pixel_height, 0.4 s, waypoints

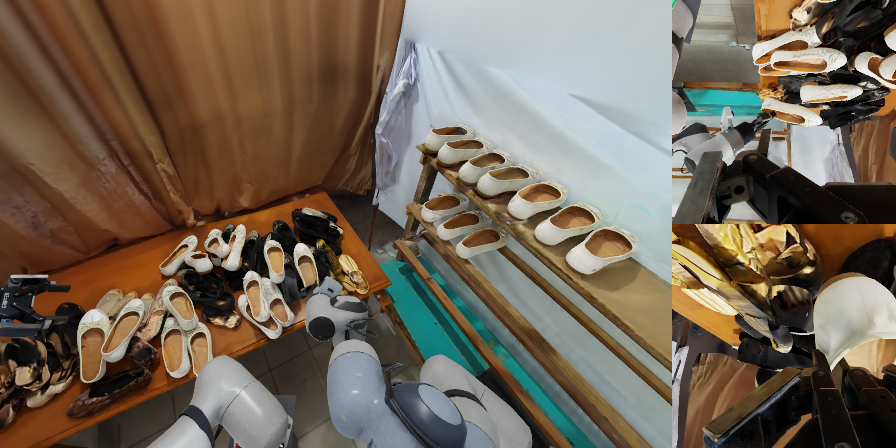R -46 929 546, -8 64 76, -98 9 -18, 9. L -623 627 304, 61 71 36, -51 0 86, 88. Camera 1092, 2 73 68, 100 -3 0

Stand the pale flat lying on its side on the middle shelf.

R343279261494539506491 L070304465500500500500
